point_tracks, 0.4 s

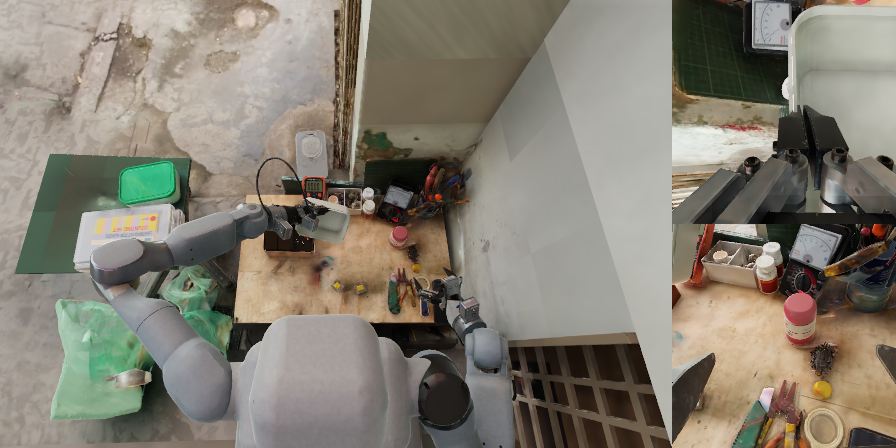R 291 153 1094, -27 -52 81, 95 -29 13, 101. L -23 -52 1195, 76 -15 63, -25 83 50, 3. Camera 1337, 0 -35 -94
0: (448.5, 298.9, 0.997)
1: (410.6, 278.4, 1.087)
2: (445.8, 266.8, 1.102)
10: (300.6, 213.7, 1.119)
11: (328.5, 211.8, 1.201)
12: (330.0, 206.2, 1.190)

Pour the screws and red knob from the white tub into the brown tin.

10: (316.9, 214.5, 1.131)
11: (343.2, 215.7, 1.214)
12: (344.0, 210.2, 1.209)
